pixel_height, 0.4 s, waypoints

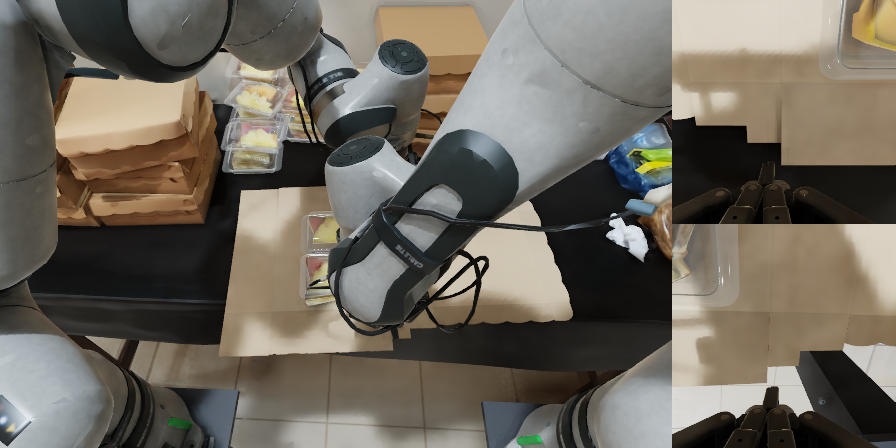R 76 669 269, 19 96 -22, 98 -17 9, 0. L 80 672 611, -1 97 24, -100 0 -2, 0. Camera 724, -2 81 59, 100 3 0

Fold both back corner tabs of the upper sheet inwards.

R404347027497508496501 L385185023502500500500
